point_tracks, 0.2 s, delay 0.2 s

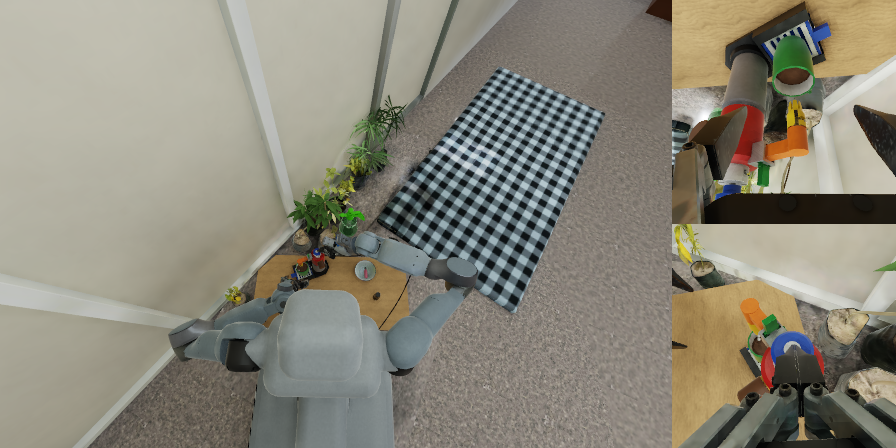R -85 128 1291, -71 16 69, 20 -89 41, 0. L -183 253 1289, 3 -9 100, -99 -10 2, 82. Camera 1557, 2 -42 -91
0: (336.0, 248.4, 1.209)
1: (317.6, 252.9, 1.287)
2: (318.5, 249.0, 1.295)
10: (292.5, 285.3, 1.170)
11: (286.7, 276.2, 1.290)
12: (307.9, 278.5, 1.288)

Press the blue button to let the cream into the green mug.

0: (336.6, 247.5, 1.187)
1: (317.1, 256.2, 1.258)
2: (319.9, 244.3, 1.283)
10: (292.6, 285.3, 1.170)
11: (286.7, 276.2, 1.290)
12: (308.0, 278.5, 1.288)
